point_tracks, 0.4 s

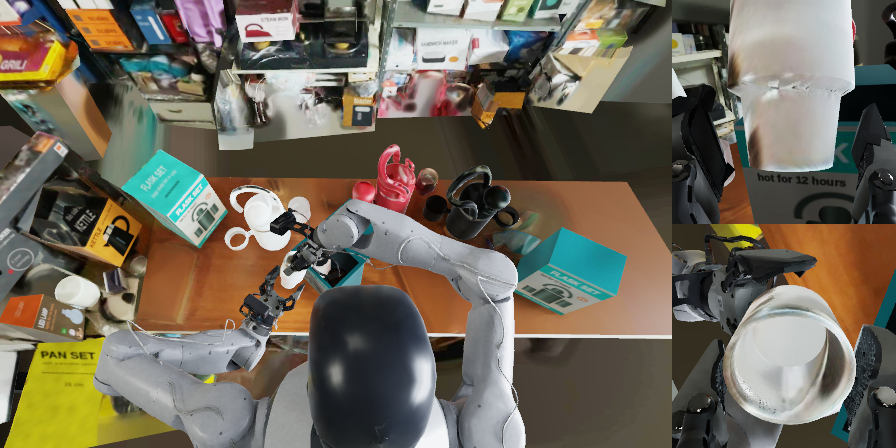R -110 108 1010, -58 45 68, 47 -49 73, 72. L -126 147 1052, 54 -84 -3, 83 53 -16, 75. Camera 1272, -1 -41 -91
0: (319.5, 246.0, 0.929)
1: (284.9, 274.5, 0.976)
2: (304.0, 254.8, 1.044)
10: (267.9, 312.6, 1.055)
11: (304.8, 286.1, 1.045)
12: (277.0, 267.2, 1.060)

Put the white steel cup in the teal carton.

0: (320.4, 245.6, 0.925)
1: (290.3, 269.5, 0.989)
2: (300.9, 258.5, 1.026)
10: (260.8, 323.2, 1.056)
11: (297.6, 296.8, 1.046)
12: (270.0, 277.7, 1.061)
